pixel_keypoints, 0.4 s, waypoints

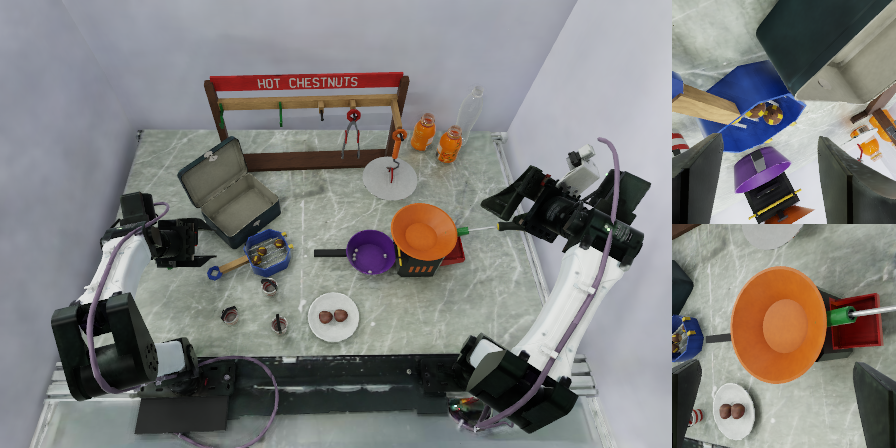R 327 -27 783, -31 -40 86, 84 32 45, 88. L -300 45 952, 23 4 97, -2 -100 5, 55. Camera 953, 3 -52 -85

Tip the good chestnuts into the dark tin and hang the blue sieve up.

R716518500649464498686493501 L348534513375526518381574493
